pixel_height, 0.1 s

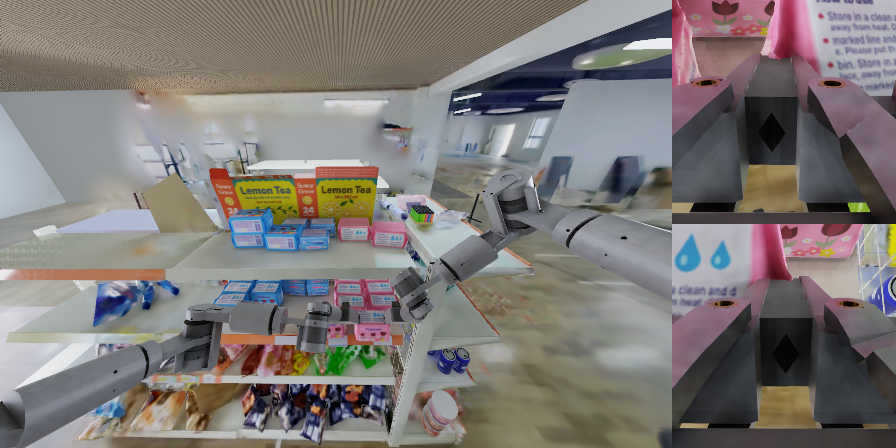R 208 673 506, 1 84 54, 100 0 -2, 0. L 65 684 513, 33 80 49, 94 -28 -19, 0. Base. Camera 792, -1 44 90, 100 1 0

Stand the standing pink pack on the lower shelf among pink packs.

R390320117500500500500 L354320108501500499500
